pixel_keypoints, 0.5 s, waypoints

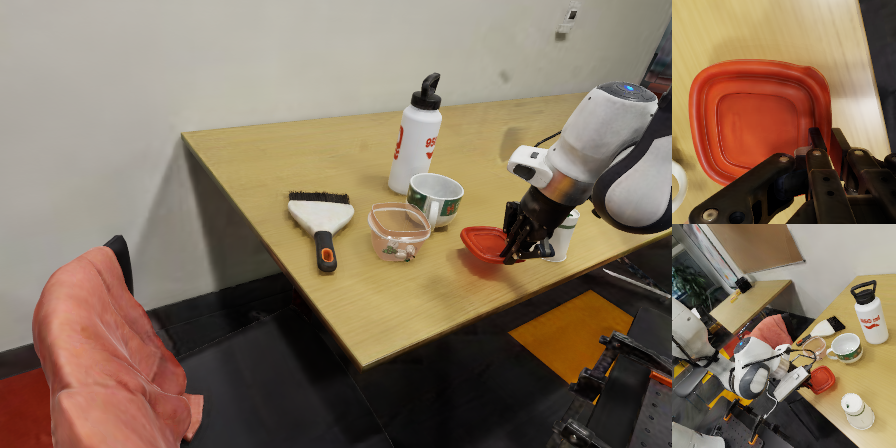R 322 59 847, -20 69 69, 19 72 -66, 10. Camera 534, 12 -83 -54

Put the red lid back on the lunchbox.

R686421453651492454656504462
